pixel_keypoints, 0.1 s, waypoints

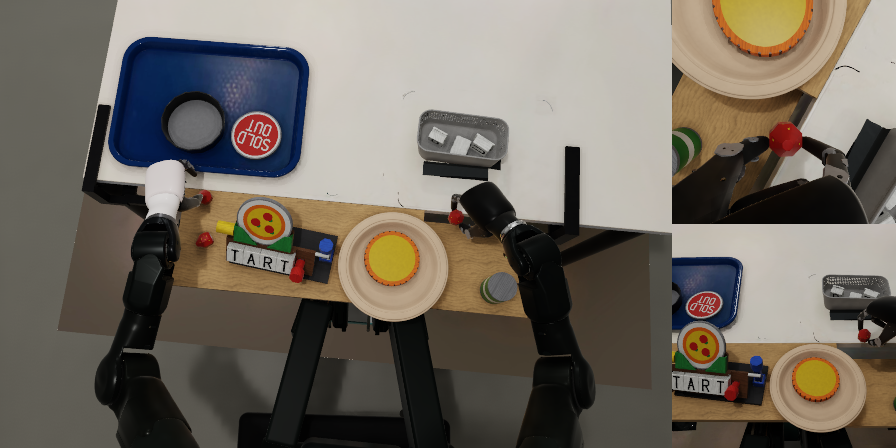R 245 -13 1196, -24 22 95, -39 -91 11, 27, tips 0 99 183, 1 141 180, -8 100 123, -30 101 120, -51 110 120. L -283 -76 1219, 40 -2 92, -28 -95 10, 39, tips 12 105 185, 12 158 185, 14 106 127, 37 110 123, 59 116 121. Camera 1233, 0 -22 -98

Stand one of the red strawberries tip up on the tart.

R628484497607521497595495496t500500500r500500500 L326451515363431512372477508t500500500i500499500r500500500
